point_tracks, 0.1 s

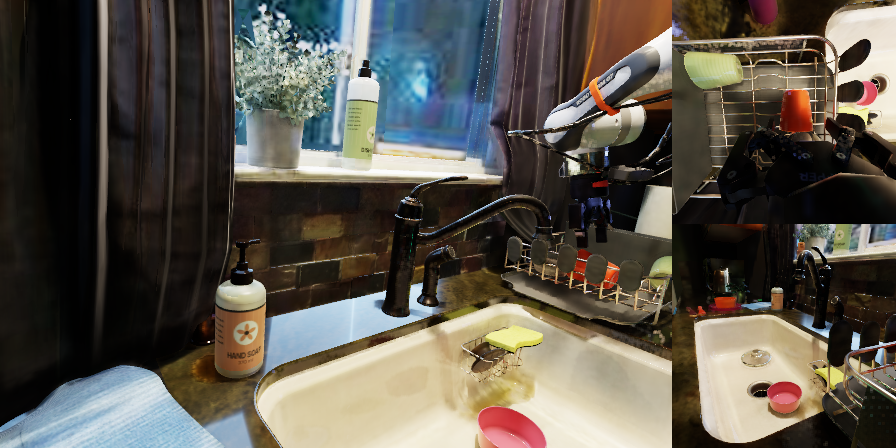R 611 52 862, 9 99 3, -85 10 -52, 88. Camera 318, 8 -98 -20
0: (589.0, 195.3, 0.857)
1: (603.3, 242.8, 0.889)
2: (581.2, 248.7, 0.834)

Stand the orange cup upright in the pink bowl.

0: (588.0, 194.3, 0.864)
1: (601.9, 241.9, 0.895)
2: (580.0, 246.9, 0.838)
